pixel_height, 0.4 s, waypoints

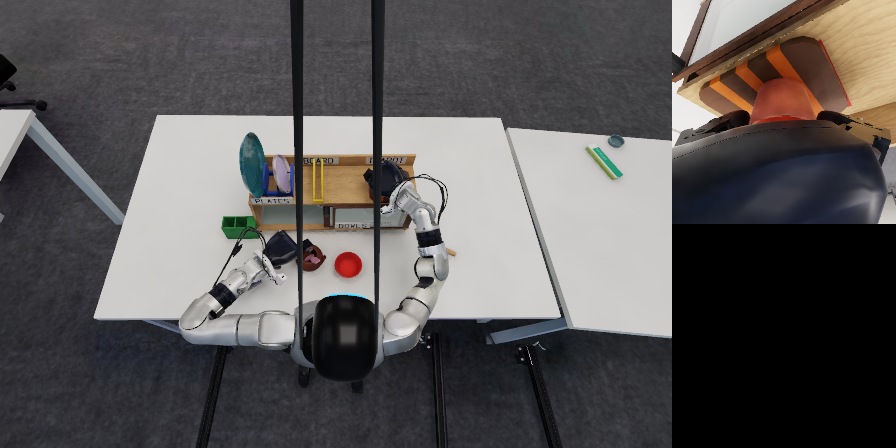R 164 826 570, 26 82 51, -87 -3 48, 56, tips -21 48 120, -24 118 120, -53 46 56. L -102 946 378, 22 96 15, 85 -26 45, 87, tips 17 34 123, 20 138 122, 51 52 62. Camera 1049, 2 89 46, 100 -2 0

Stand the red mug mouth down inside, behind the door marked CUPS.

R390177251499500499456t500499500i500500500 L296256108486486484499t500501500i500500500
